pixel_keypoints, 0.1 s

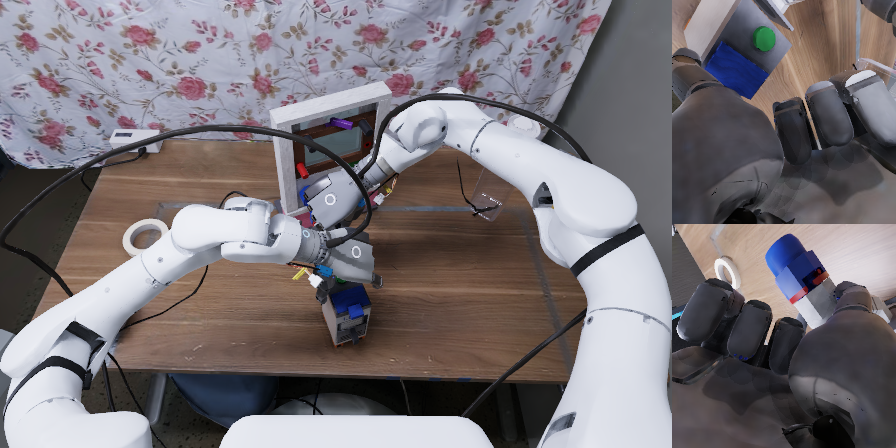R -20 10 913, -15 31 94, 95 -22 23, 37, tips -41 -144 234, -38 -193 236, -13 -144 135, 8 -147 132, 29 -154 129. L 17 119 829, -13 31 94, 94 -26 22, 92, tips -72 115 224, -75 225 222, -25 147 126, -5 153 128, 13 161 121. Camera 968, 2 -59 -81

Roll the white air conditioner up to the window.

R499478500487509505495506496t500500500i500501500m500500500 L519580531536584527481609527t500501500i500499500
